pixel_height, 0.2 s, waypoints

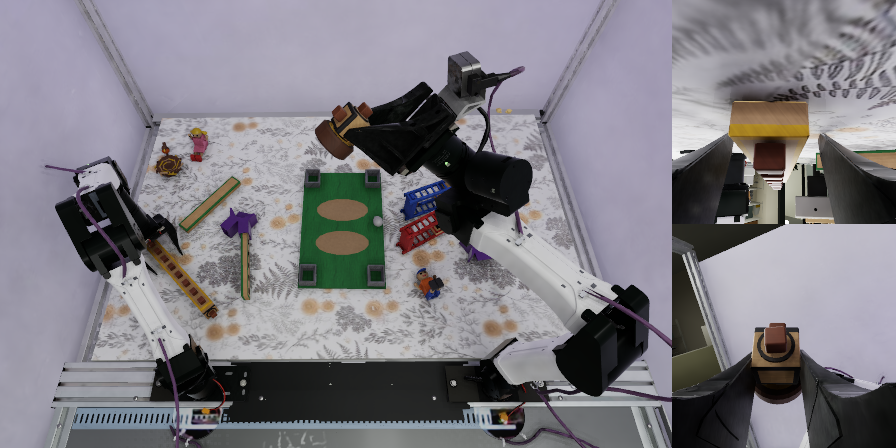R 19 387 367, -73 -68 2, -22 27 94, 31. L -424 934 455, 28 92 -29, 71 1 70, 69. Camera 944, -1 86 51, 100 1 0

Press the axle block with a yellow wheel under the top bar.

R356124558500500500469 L164260012500500500460
